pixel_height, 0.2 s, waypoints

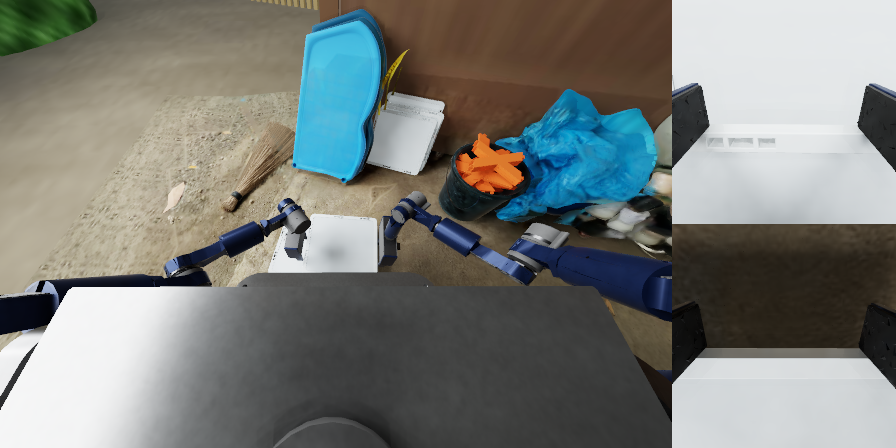R 180 832 311, 0 100 -1, -8 -1 -100, 86. L -140 829 336, 0 100 -1, 9 1 100, 86. Base. Camera 906, 0 88 47, 100 0 0

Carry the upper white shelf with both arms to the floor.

R381254073500499501500 L302248077500500499500 B499471500
